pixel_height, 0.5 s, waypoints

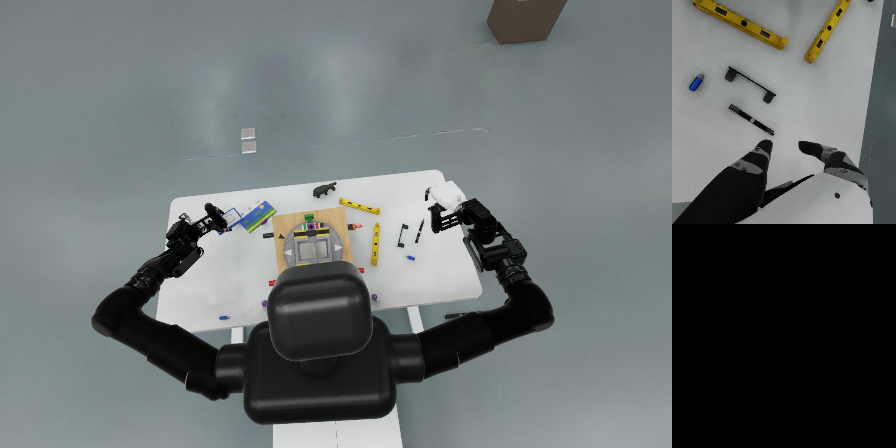R 291 976 620, -30 93 22, -23 -29 93, 25, tips -3 144 197, -3 171 212, -19 118 166, -41 123 160, -62 131 156. L -391 1030 591, 53 79 31, -47 -3 88, 61, tips 13 106 204, 13 183 214, 27 115 170, 49 119 164, 70 124 158. Camera 1151, -1 87 49, 100 1 0

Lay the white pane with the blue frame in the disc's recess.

R448203173504503494504t500501499i500500500m500500500 L263230170508534505456i500500500r500500500
